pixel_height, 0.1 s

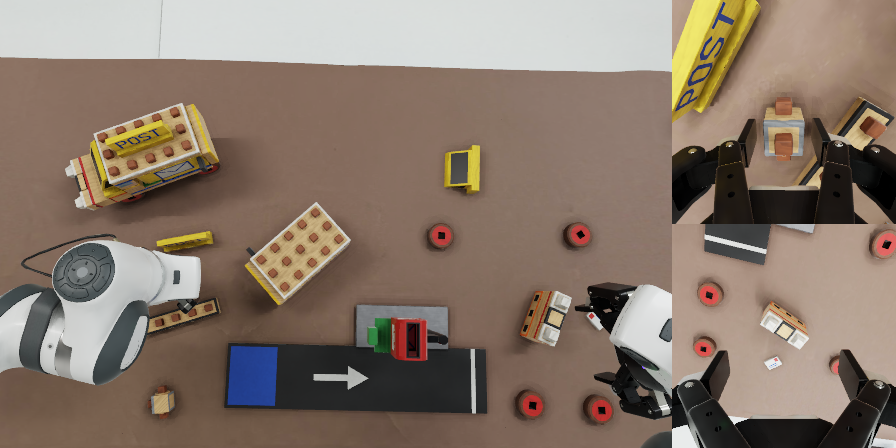R 353 587 -65, 0 100 1, -19 -1 98, 87. L -282 854 18, -1 100 -1, 71 0 -71, 52. Camera 878, 2 99 15, 100 -2 0

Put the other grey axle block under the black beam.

R591341291500500500501 L179283034500500500501
